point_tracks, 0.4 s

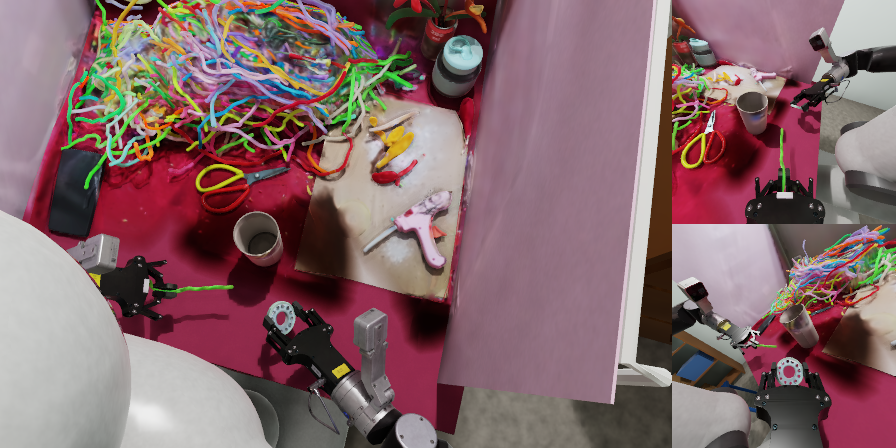R -77 145 846, -66 -61 44, 70 -29 65, 49. L -261 104 860, 74 21 64, 3 94 -35, 5. Camera 934, 0 -26 -97
0: (337.7, 376.2, 0.794)
1: (268.2, 328.3, 0.824)
2: (302.5, 310.0, 0.869)
10: (89.0, 279.7, 0.784)
11: (167.7, 299.0, 0.855)
12: (168.9, 283.4, 0.864)

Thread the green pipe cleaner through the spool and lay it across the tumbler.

0: (335.0, 386.6, 0.805)
1: (277.8, 327.3, 0.828)
2: (289.0, 321.3, 0.850)
10: (99.2, 275.0, 0.776)
11: (175.6, 300.2, 0.846)
12: (178.4, 287.4, 0.853)
